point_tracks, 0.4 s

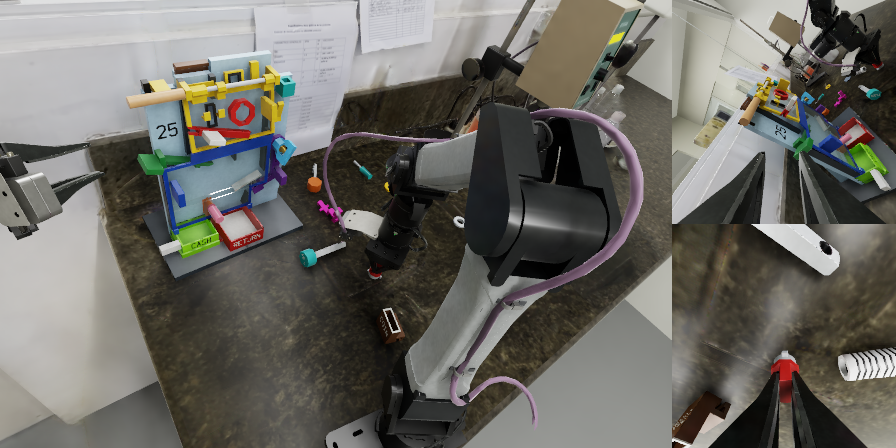R 80 79 719, -21 64 74, 43 -62 66, 9. L -287 -70 432, 71 -41 58, 20 90 40, 28. Camera 597, 20 -64 -74
0: (399.4, 225.4, 0.630)
1: (375.7, 271.0, 0.709)
2: (381.0, 260.6, 0.728)
10: (-53.7, 202.2, 0.363)
11: (92.8, 182.2, 0.441)
12: (73.3, 141.5, 0.422)

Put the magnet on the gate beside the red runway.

0: (403.6, 218.8, 0.609)
1: (377.0, 264.4, 0.690)
2: (380.9, 257.1, 0.704)
10: (-53.6, 202.5, 0.363)
11: (92.9, 182.4, 0.441)
12: (73.5, 141.9, 0.422)
